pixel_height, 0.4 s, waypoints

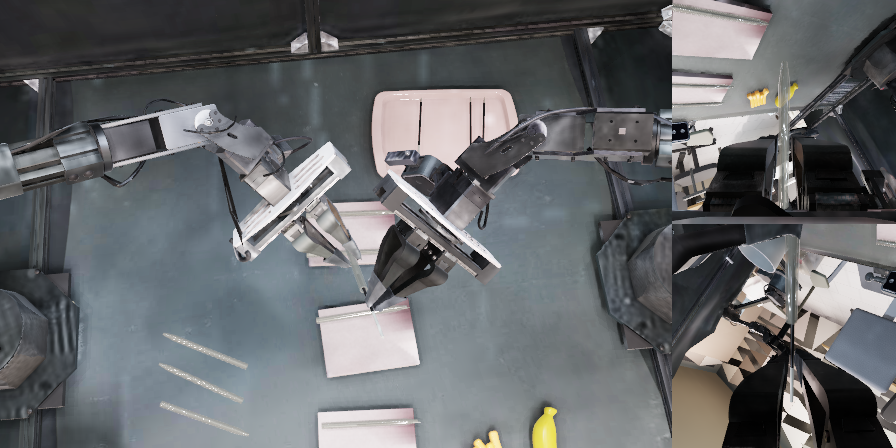R 33 661 145, -66 44 -61, 73 56 -39, 2. L 5 727 209, 66 60 -45, 73 -38 56, 7. Camera 937, -1 95 32, 100 1 0

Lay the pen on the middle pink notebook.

R374291266500500500513 L348256210500500500493
